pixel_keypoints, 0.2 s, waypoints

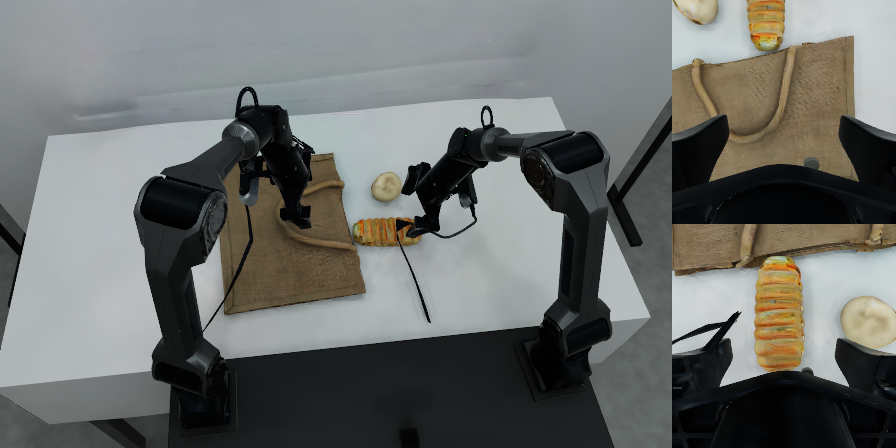R 157 -26 1196, -39 50 77, -3 -85 53, 100. L -60 -46 1084, 24 51 83, 1 85 -52, 100. Camera 1070, 0 -55 -83

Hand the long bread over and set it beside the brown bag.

R603437503575522499570453502 L450409500469506498470429500
